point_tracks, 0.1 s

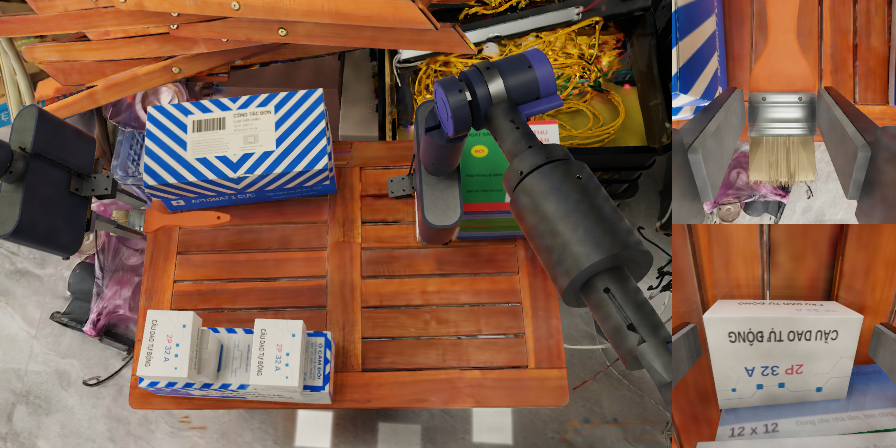R 131 -26 911, 6 28 96, -3 -96 28, 90. L -265 -9 837, 52 31 80, 2 93 -38, 36. Camera 884, -7 -37 -93
0: (435.2, 176.1, 0.797)
1: (430.6, 243.3, 0.896)
2: (425.5, 169.7, 0.927)
10: (53.0, 184.2, 0.741)
11: (130.9, 237.4, 0.826)
12: (135.1, 197.7, 0.847)

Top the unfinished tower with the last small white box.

0: (434.0, 179.5, 0.809)
1: (429.6, 245.2, 0.909)
2: (424.6, 172.4, 0.940)
10: (53.3, 184.0, 0.741)
11: (132.5, 224.4, 0.833)
12: (134.0, 210.2, 0.841)
